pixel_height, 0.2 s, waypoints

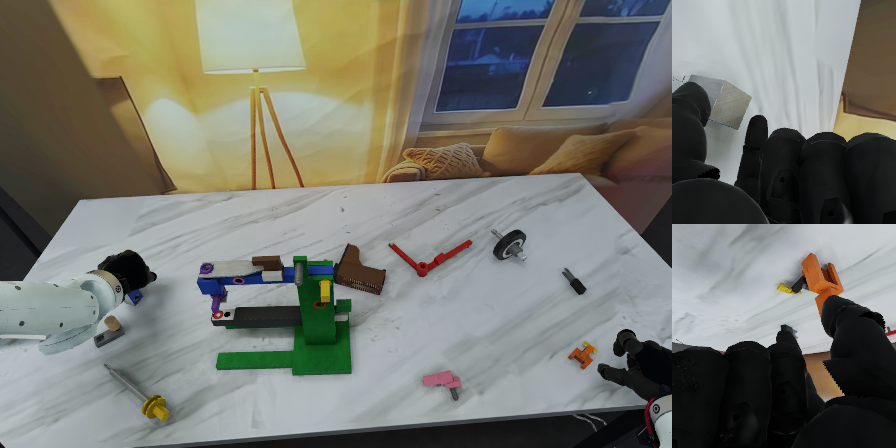R 481 629 292, -35 69 63, -76 19 -62, 31, tips 12 -124 204, 25 -151 201, -1 -111 118, 8 -116 107, 22 -114 97. L -479 648 481, -48 86 17, 26 -5 96, 40, tips -20 131 200, -8 170 194, -10 125 107, -2 127 93, 8 125 80. Camera 704, -1 70 72, 100 2 0

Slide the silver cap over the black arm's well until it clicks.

R613361074500500500502t500500500i500500500 L124288043500500500501t500500500i500500500
